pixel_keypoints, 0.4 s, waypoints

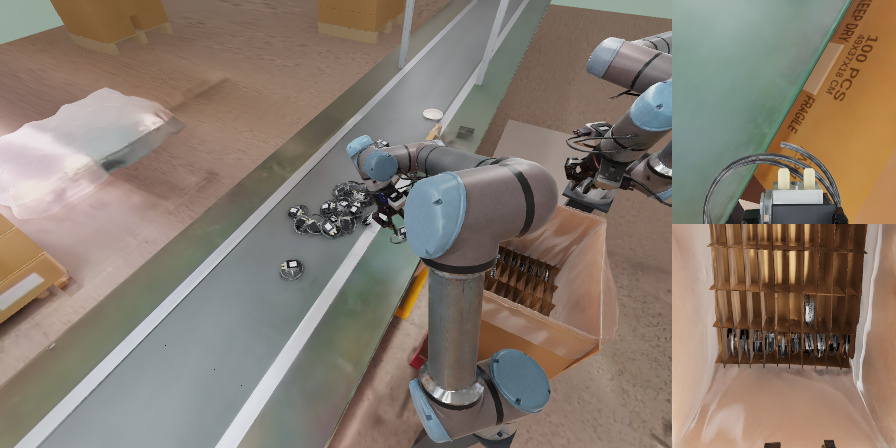R 637 -98 836, 20 37 91, -86 -37 34, 23. L 215 15 1035, 48 78 40, 87 -36 -35, 39. Camera 958, -2 -66 -75

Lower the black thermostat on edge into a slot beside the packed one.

R769406500754449498732439502 L589457497615498473611505451
